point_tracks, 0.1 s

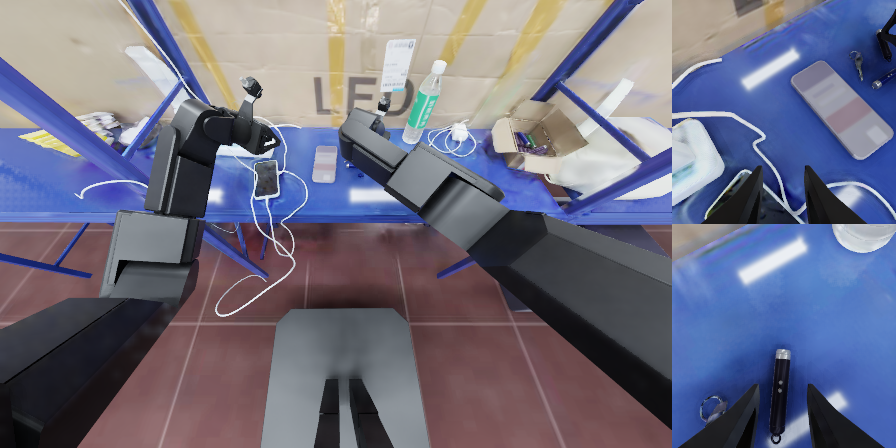R 117 -240 601, 31 -5 95, 85 46 -25, 32. L -168 -224 500, 46 -18 87, 79 54 -30, 28. Base. Camera 446, 0 -49 -87
0: (366.9, 133.4, 0.487)
1: (365.4, 146.0, 0.608)
2: (380.1, 151.8, 0.595)
10: (230.0, 128.3, 0.396)
11: (279.0, 143.6, 0.493)
12: (266.7, 136.4, 0.507)
base: (0.000, 0.000, 0.000)

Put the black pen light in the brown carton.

0: (366.6, 135.1, 0.492)
1: (365.1, 147.2, 0.612)
2: (379.6, 153.1, 0.599)
10: (229.9, 128.4, 0.396)
11: (279.0, 143.7, 0.493)
12: (266.6, 136.4, 0.508)
